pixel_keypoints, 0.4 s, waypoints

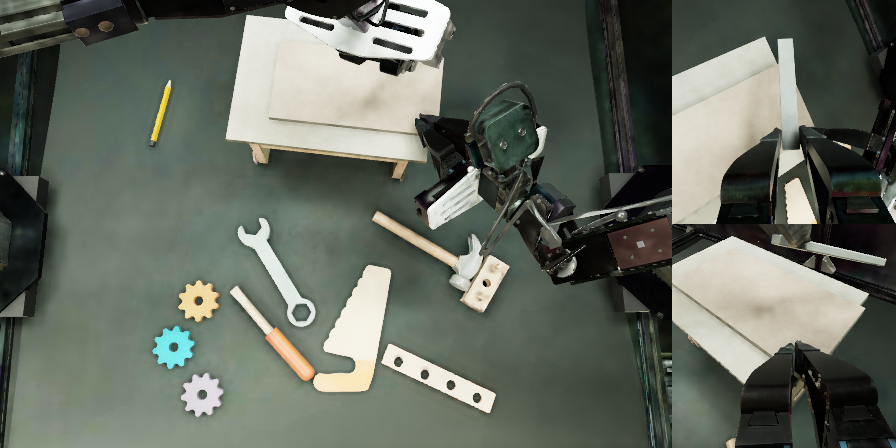R 100 -114 591, -54 -68 49, 81 -57 11, 0. L 67 -168 533, 47 3 88, 80 41 -43, 14. Camera 711, 1 -20 -98

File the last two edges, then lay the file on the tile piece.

R660456503580364505594349505 L542228563585291565568288551
